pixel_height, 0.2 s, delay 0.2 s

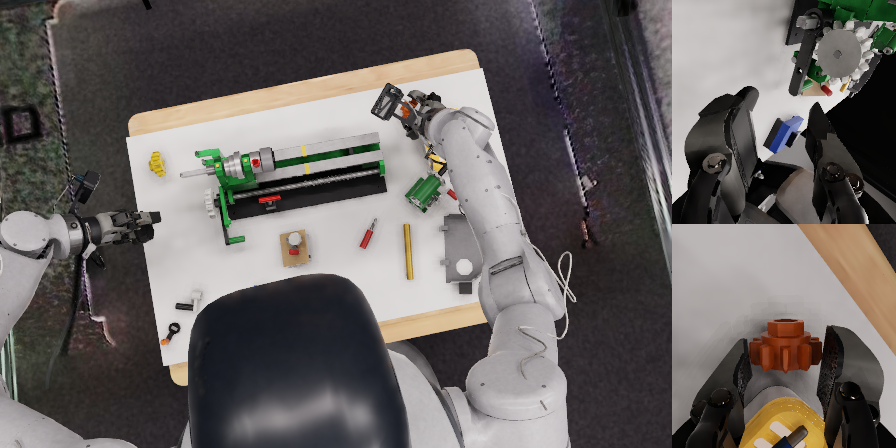R 164 1333 447, -31 81 50, 50 -31 81, 45. L -358 1251 191, 73 64 25, 55 -76 35, 28. Camera 1361, 0 99 15, 100 0 0

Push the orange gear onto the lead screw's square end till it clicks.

R413107049500500500455 L152222109500500500501
